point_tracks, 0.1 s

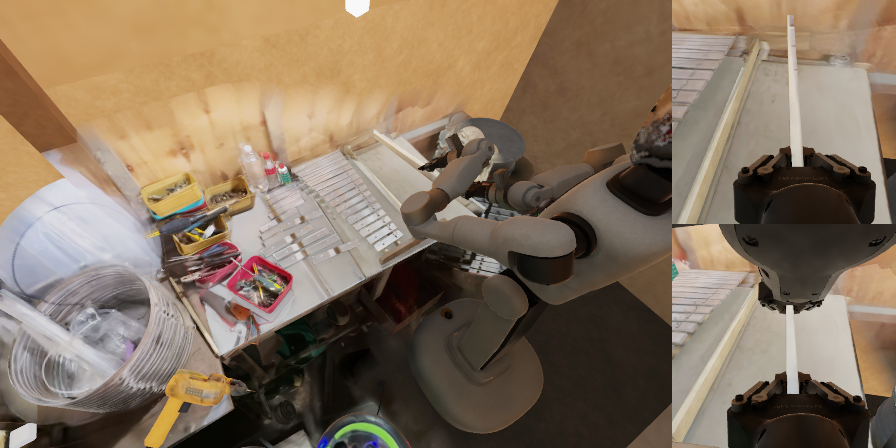R 471 -148 1258, -50 -20 84, 79 -50 35, 13. L 369 -246 1344, -41 0 91, 79 -51 35, 13. Camera 1079, -1 -58 -81
0: (477.4, 190.9, 1.157)
1: (448.6, 189.7, 1.252)
2: (453.9, 186.0, 1.264)
10: (440.3, 162.7, 1.235)
11: (423.2, 166.0, 1.350)
12: (418.0, 169.4, 1.338)

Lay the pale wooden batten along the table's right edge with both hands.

0: (481.5, 192.6, 1.166)
1: (454.3, 189.8, 1.265)
2: (457.7, 187.7, 1.272)
10: (445.9, 163.3, 1.248)
11: (428.2, 166.9, 1.362)
12: (424.9, 168.7, 1.355)
